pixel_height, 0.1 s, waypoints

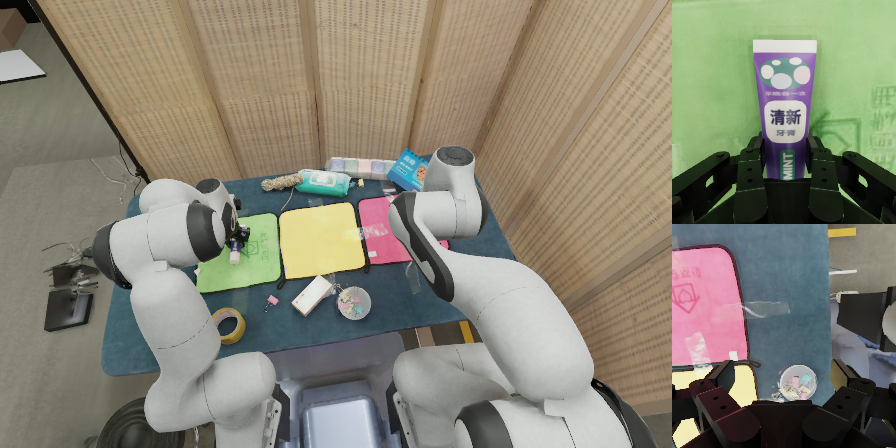R 214 846 485, -1 100 -1, 6 -1 -100, 85. L -377 1130 649, 0 100 -1, 100 0 8, 32. Camera 1153, -2 84 54, 100 2 0

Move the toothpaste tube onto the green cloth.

L235244021501501500468
